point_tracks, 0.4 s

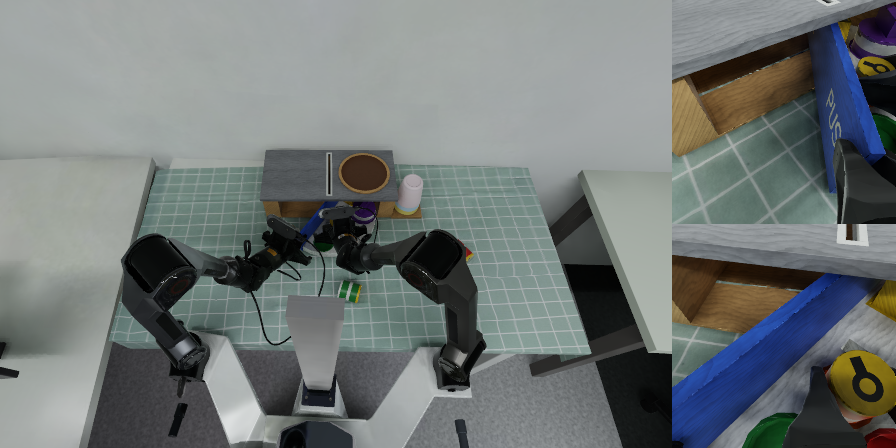R 1 0 1013, -17 -35 92, 98 -16 12, 38. L -95 37 963, 46 -33 83, 84 47 -28, 8. Camera 914, 2 -52 -85
0: (344.1, 240.5, 0.902)
1: (326.3, 225.8, 1.010)
2: (346.1, 222.4, 1.016)
10: (274.6, 255.2, 0.864)
11: (305.3, 240.0, 0.959)
12: (297.0, 235.0, 0.967)

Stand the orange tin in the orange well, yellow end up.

0: (343.7, 240.2, 0.906)
1: (323.3, 226.4, 1.012)
2: (348.1, 222.0, 1.021)
10: (274.8, 255.3, 0.864)
11: (304.5, 239.5, 0.960)
12: (298.0, 235.6, 0.966)
